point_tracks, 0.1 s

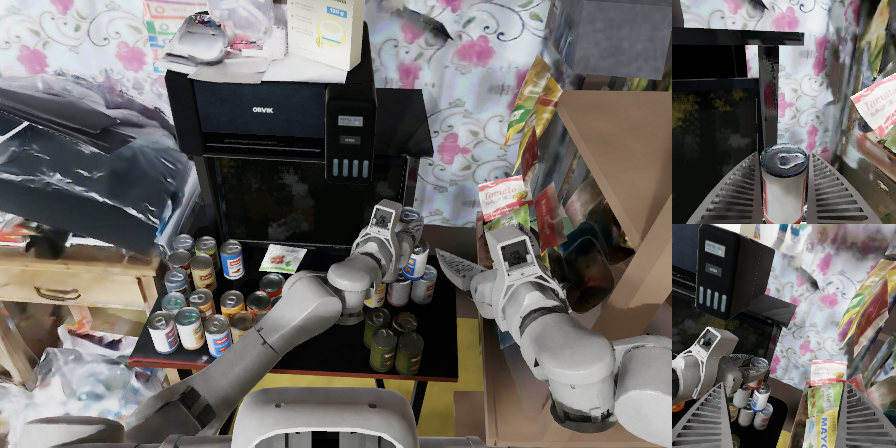R 224 30 864, -6 -37 93, 95 -31 -7, 119. L 146 -12 1162, 38 -35 85, 91 29 -29, 51. Camera 1040, 2 -73 -68
0: (506.4, 278.5, 0.753)
1: (437.2, 256.8, 0.869)
2: (523.3, 229.1, 0.859)
10: (388.3, 239.7, 1.059)
11: (421.9, 223.0, 1.151)
12: (389.8, 213.4, 1.172)

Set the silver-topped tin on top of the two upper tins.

10: (388.2, 238.8, 1.060)
11: (420.2, 221.3, 1.153)
12: (390.9, 212.7, 1.171)
